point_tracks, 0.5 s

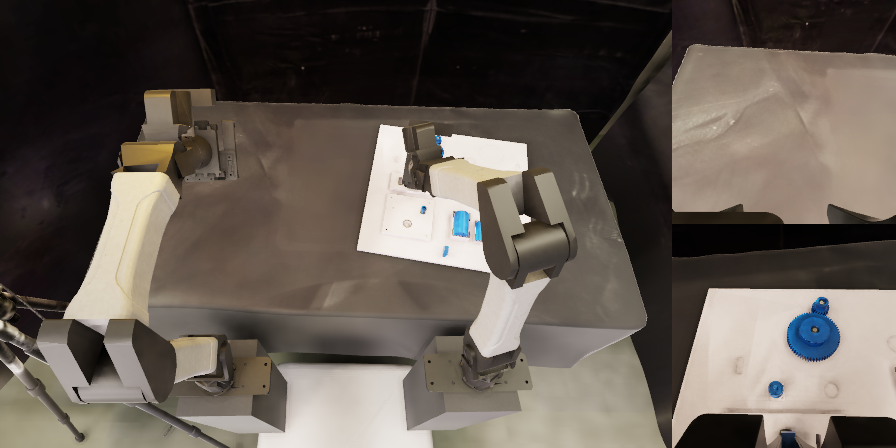R 194 -103 975, 15 -25 96, 98 17 -11, 9. L -232 -101 769, 0 -27 96, 100 -2 0, 73. Camera 821, -1 -51 -86
0: (418.8, 189.9, 0.860)
1: (410.5, 180.5, 0.976)
2: (422.7, 182.4, 0.973)
10: (192.1, 181.7, 0.653)
11: (238.1, 170.3, 0.768)
12: (189.1, 171.4, 0.769)

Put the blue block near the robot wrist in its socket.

0: (419.5, 190.6, 0.860)
1: (407.2, 180.9, 0.978)
2: (426.2, 183.7, 0.973)
10: (192.1, 181.6, 0.653)
11: (238.2, 170.3, 0.769)
12: (189.2, 171.4, 0.769)
